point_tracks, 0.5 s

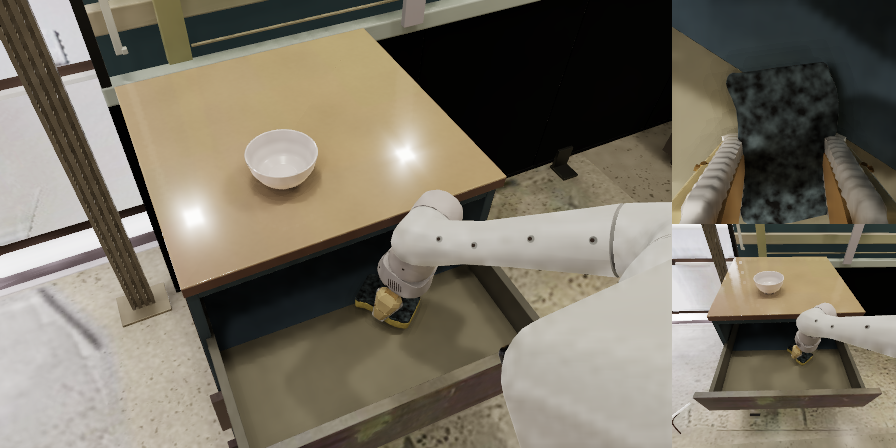R 99 147 1077, -16 52 84, 56 -65 51, 60. Camera 939, 0 -67 -74
0: (403.9, 272.1, 0.977)
1: (376.5, 315.5, 1.057)
2: (397.9, 285.8, 1.097)

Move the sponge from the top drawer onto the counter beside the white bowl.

0: (411.3, 264.2, 0.944)
1: (388.2, 301.6, 1.035)
2: (399.0, 286.7, 1.055)
